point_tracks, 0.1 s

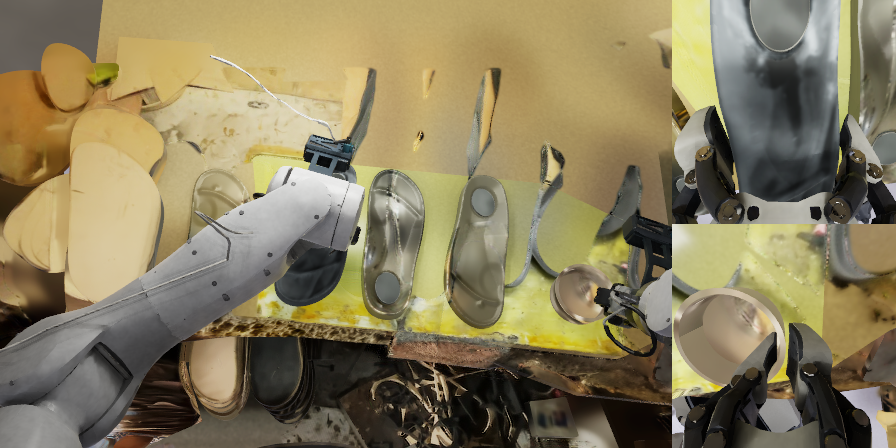R 413 120 881, 4 7 100, 94 33 -6, 8. L -22 9 895, 1 11 99, 97 25 -4, 98. Camera 868, 6 -39 -92
0: (649.0, 309.0, 0.761)
1: (600.6, 300.1, 0.881)
2: (618.2, 306.3, 0.880)
10: (318.4, 221.0, 0.776)
11: (359.1, 239.4, 0.893)
12: (284.6, 219.8, 0.897)

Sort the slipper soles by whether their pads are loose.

0: (634.3, 292.9, 0.738)
1: (585.2, 283.3, 0.858)
2: (598.1, 287.3, 0.858)
10: (331.3, 188.1, 0.755)
11: (353.1, 220.3, 0.871)
12: (300.3, 209.3, 0.870)
